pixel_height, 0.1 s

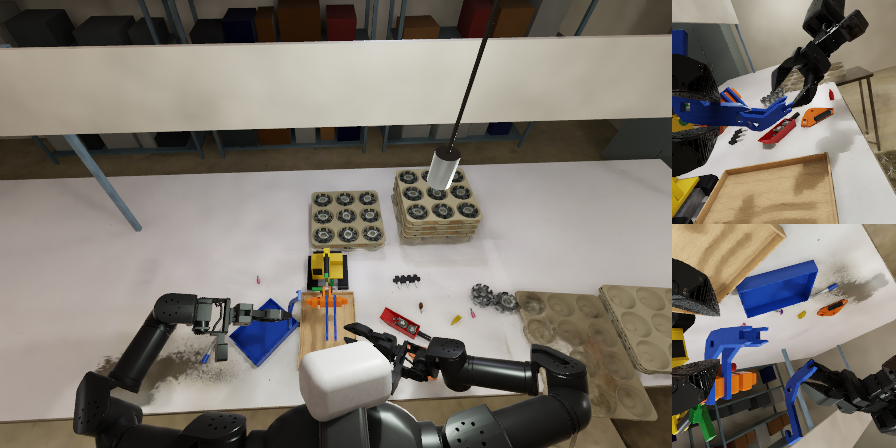R 34 1044 408, -87 22 45, -2 -91 42, 44. L -156 980 437, 90 41 15, -44 87 23, 24. Camera 1258, 0 77 64, 100 0 0

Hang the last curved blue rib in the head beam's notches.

R347333214500500500501 L288315284500500498476
